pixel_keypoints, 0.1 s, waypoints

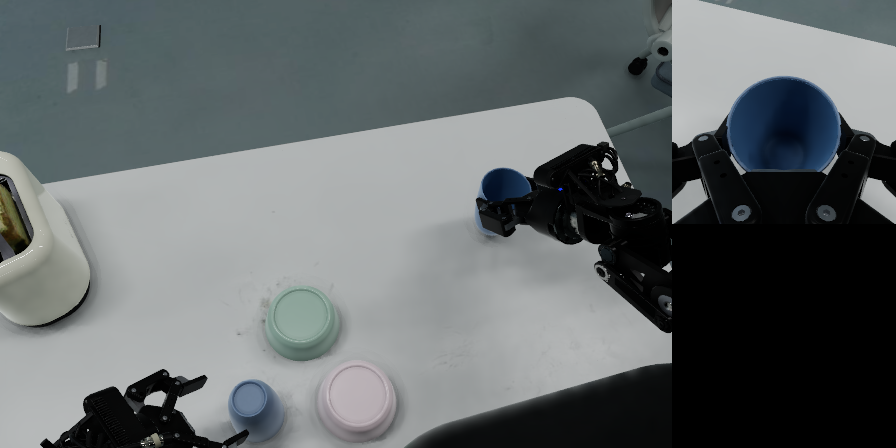R 253 -48 942, -37 -25 90, 87 -44 24, 76. L -140 230 769, 61 -13 78, 65 64 -41, 87. Camera 914, 0 -47 -88

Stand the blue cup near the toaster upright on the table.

R711486516646470520673448509 L309839496415835499366729497
